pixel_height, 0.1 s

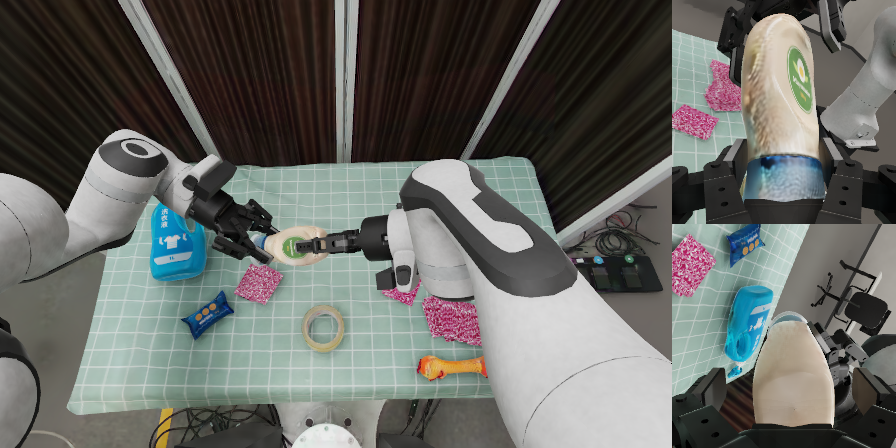R -56 604 243, -91 41 8, -41 -82 -40, 85. L -136 632 252, 81 35 -46, -28 -45 -85, 49. Camera 890, -2 90 43, 100 2 0

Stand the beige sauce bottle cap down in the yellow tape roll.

R312245286500500500501 L271247257500500500460
